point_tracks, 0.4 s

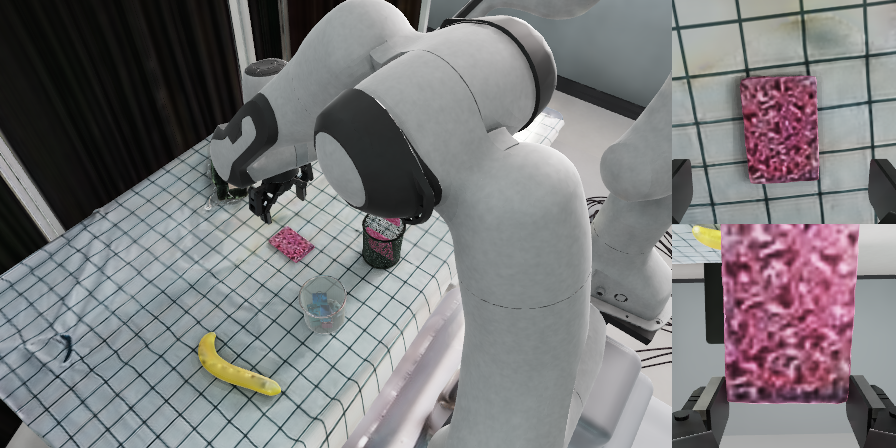R 99 -62 937, -61 72 -33, 78 47 -41, 55. L -106 -33 1026, 1 65 76, 71 -54 45, 85. Camera 880, -1 -64 -77
0: (423.7, 148.3, 0.976)
1: (372.3, 182.2, 0.952)
2: (405.1, 200.0, 0.921)
10: (278.8, 165.1, 0.934)
11: (303.3, 194.9, 1.050)
12: (264.6, 221.6, 1.003)

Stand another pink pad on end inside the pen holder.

0: (420.4, 153.8, 0.991)
1: (378.0, 192.1, 0.959)
2: (393.0, 200.3, 0.944)
10: (279.2, 165.1, 0.933)
11: (303.5, 194.9, 1.048)
12: (264.8, 221.6, 1.001)
